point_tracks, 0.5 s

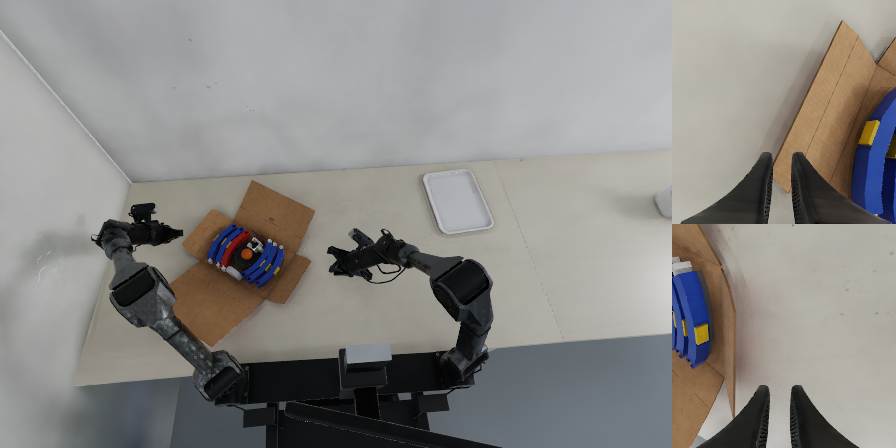R -2 139 1046, -65 34 68, 73 54 42, 13. L -515 32 1088, 23 2 97, 97 -6 -23, 11. Camera 1070, 0 -49 -87
0: (362.8, 258.8, 0.964)
1: (331.3, 266.9, 1.039)
2: (339.1, 272.1, 1.053)
10: (143.8, 234.4, 0.971)
11: (177.4, 233.8, 1.084)
12: (168.8, 234.4, 1.091)

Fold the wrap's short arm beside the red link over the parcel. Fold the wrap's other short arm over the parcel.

0: (343.6, 265.1, 1.001)
1: (314.8, 274.7, 1.073)
2: (319.3, 278.6, 1.080)
10: (137.6, 246.7, 1.019)
11: (172.4, 242.0, 1.127)
12: (167.8, 242.5, 1.134)
